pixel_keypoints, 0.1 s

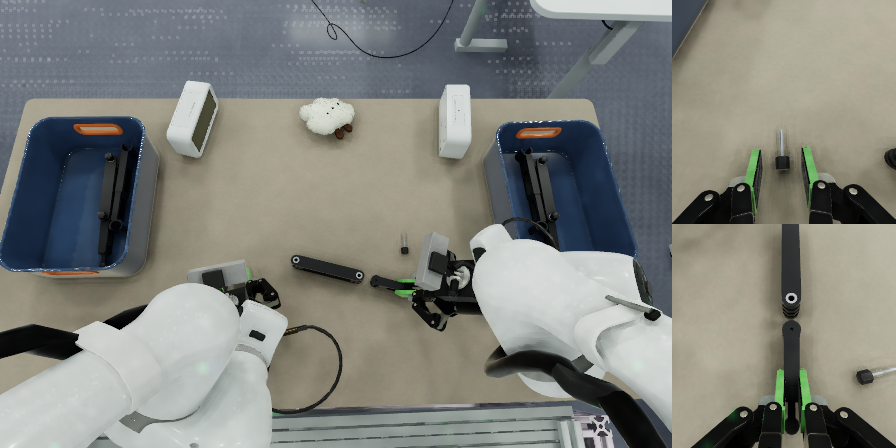R 122 112 698, -65 10 76, 25 -91 34, 14. L -174 99 698, -22 -44 87, 96 -24 13, 39. Camera 717, 3 -33 -94

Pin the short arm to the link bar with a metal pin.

R630598500568604503570588497 L402652504407582500396586507
